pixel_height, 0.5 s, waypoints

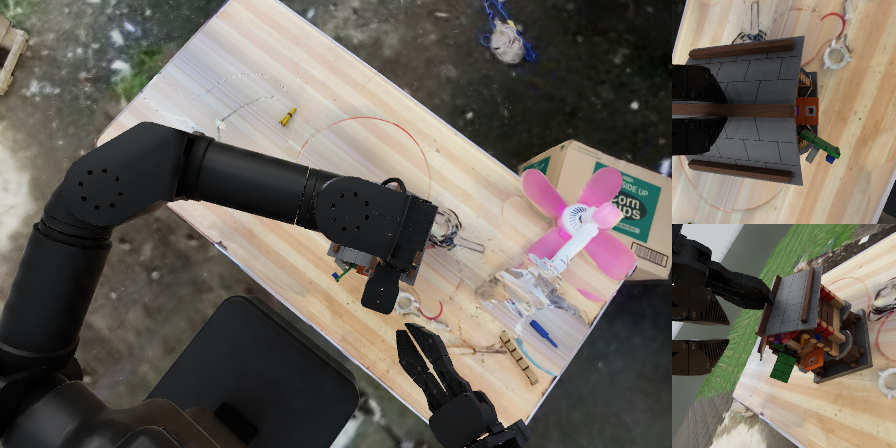R 119 682 -60, -44 44 79, -64 46 -61, 15. L 95 750 131, 9 96 25, -94 0 34, 13. Camera 985, 0 98 18, 100 0 0

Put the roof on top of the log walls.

R409334302500500500499 L386226227499499499487
